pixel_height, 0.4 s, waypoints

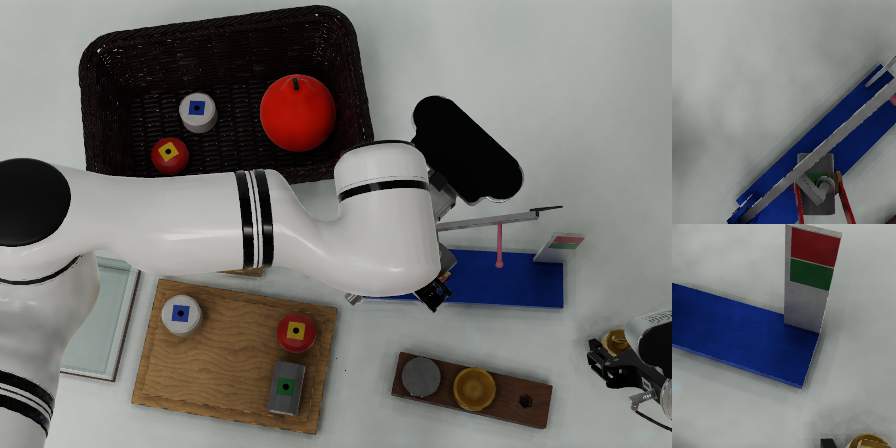R 296 994 174, -14 86 48, 96 -1 29, 48. L 69 888 220, 12 99 11, 69 0 -72, 41. Camera 1025, 0 96 29, 100 0 0

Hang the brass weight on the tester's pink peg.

R618342019499500501457 L409275137500500500499
